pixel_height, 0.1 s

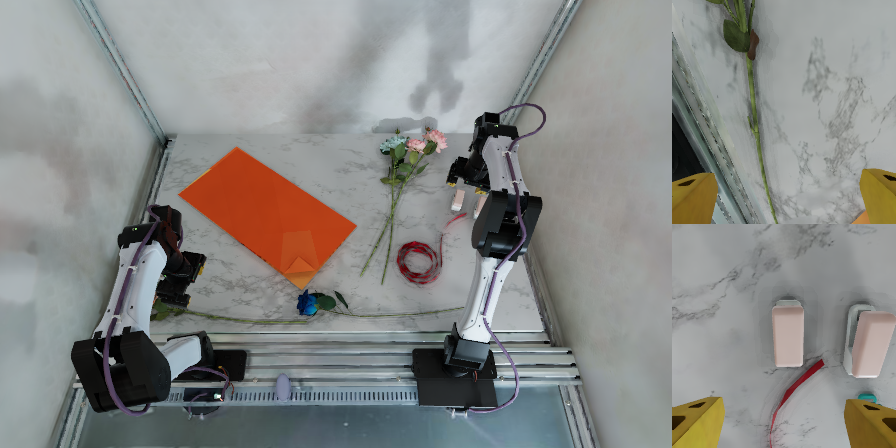R 380 854 634, 5 99 15, 94 1 -33, 61. L -341 842 322, 0 100 -1, 19 1 98, 69. Camera 967, 1 86 51, 100 -1 0

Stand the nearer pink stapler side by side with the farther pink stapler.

R467190129497500500501 L192286125500500500501
